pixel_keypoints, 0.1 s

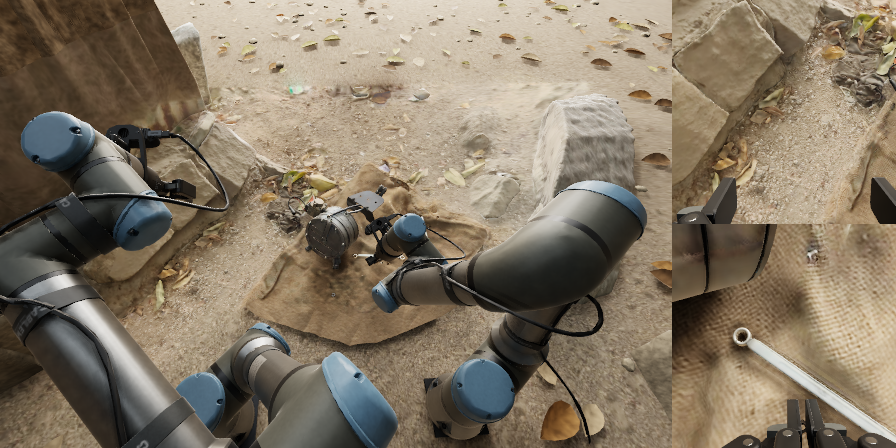R 140 123 1099, -18 36 92, 84 -43 33, 7. L -368 -54 701, -5 15 99, 100 -5 5, 88. Camera 964, 0 -62 -79

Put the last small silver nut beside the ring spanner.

R551538500536556498544549502 L309441508361462507316465506
